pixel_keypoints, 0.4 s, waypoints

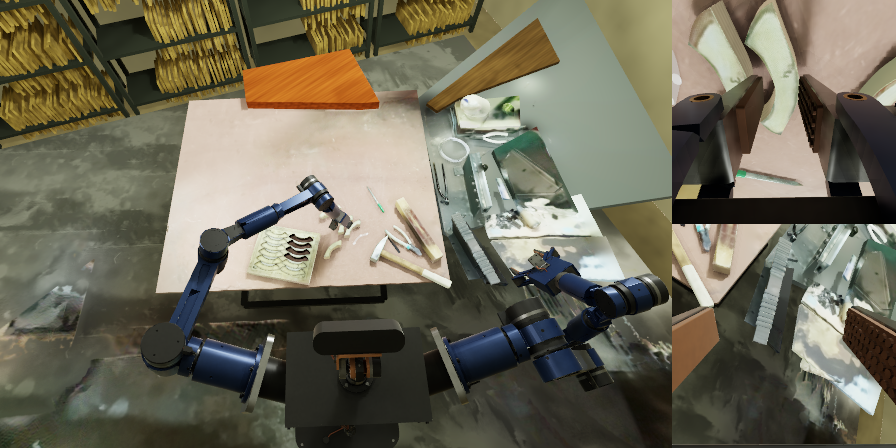R 536 107 1051, -1 -15 99, 77 -63 -8, 74. L 32 -6 1466, 21 19 96, -80 -53 28, 23. Camera 1332, 0 -46 -89

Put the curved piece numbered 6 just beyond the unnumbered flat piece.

R711574500 L502481476502485481515498476
